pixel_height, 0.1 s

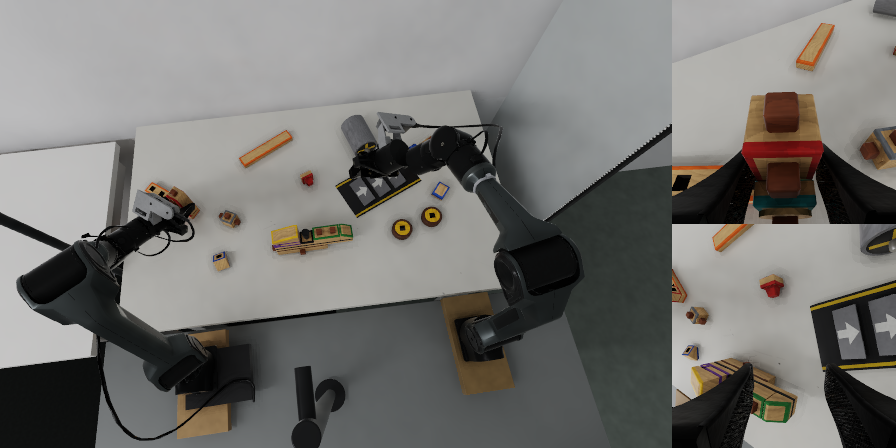R 50 745 420, -55 83 10, 82 51 27, 55. L -405 847 393, 42 52 75, 87 1 -49, 49. Camera 908, -2 93 37, 100 2 0

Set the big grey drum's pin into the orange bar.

R368163144512503485510 L175204080502501499501
